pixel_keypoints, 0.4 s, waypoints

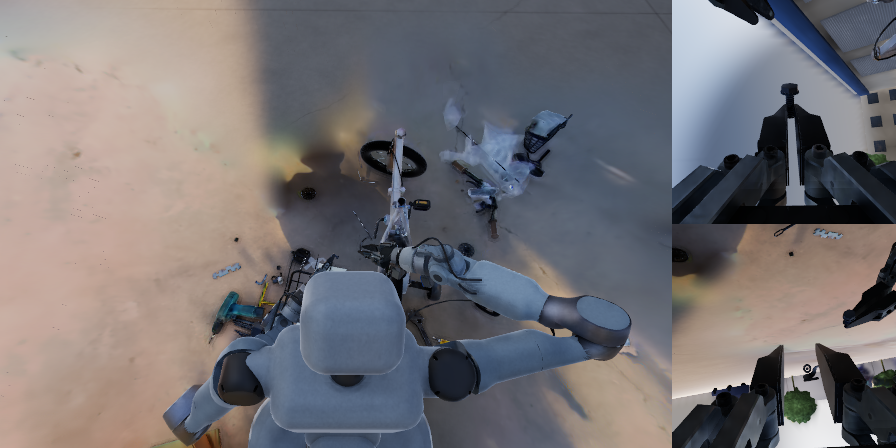R 87 84 1204, -74 -11 67, -57 62 -53, 23. L -10 109 1228, 60 -80 2, -4 0 100, 5. Camera 1565, 1 -51 -86

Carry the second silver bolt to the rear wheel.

R535557511508546507503557512 L475592500497548496497549504
